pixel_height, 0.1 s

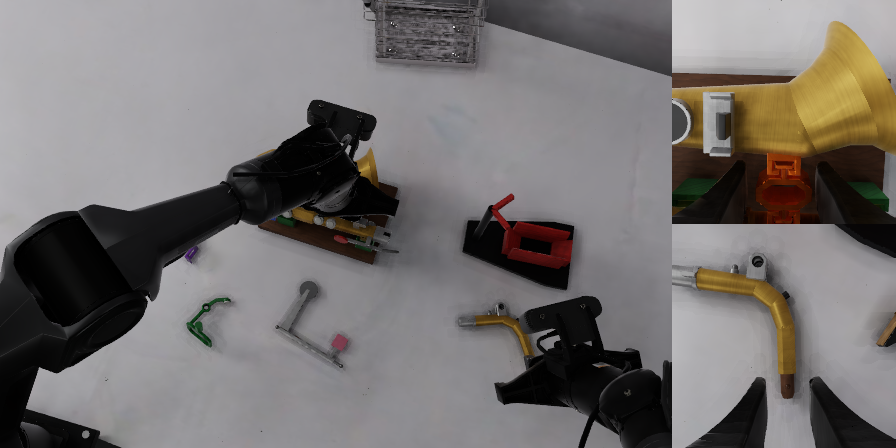R 248 857 138, -12 93 36, 97 4 24, 21. L -2 841 345, 7 97 24, 95 1 -31, 36. Camera 899, 0 94 34, 100 0 0

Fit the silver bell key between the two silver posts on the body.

R542362042500500500501 L335196062501500499505
